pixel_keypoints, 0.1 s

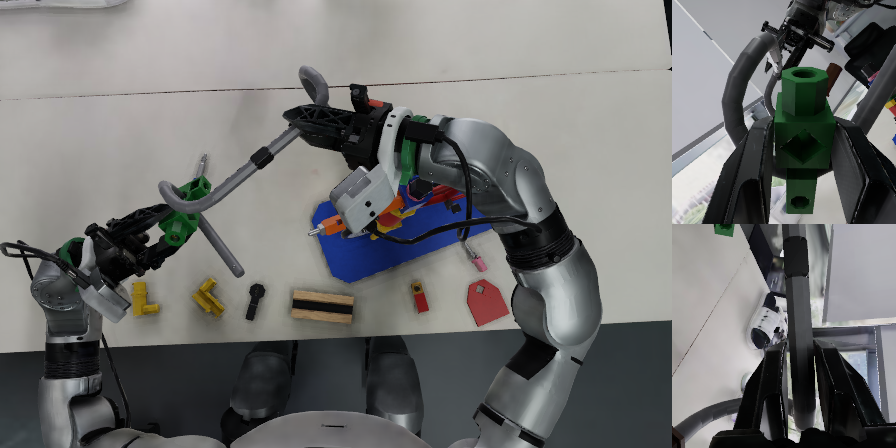R -38 -100 551, -91 -24 35, -24 -37 -89, 12. L -168 -3 596, 87 -41 -28, 49 64 58, 26. Camera 862, -1 -15 -99

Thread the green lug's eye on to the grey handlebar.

R582387495470366492463349512 L259568493351513486339496509
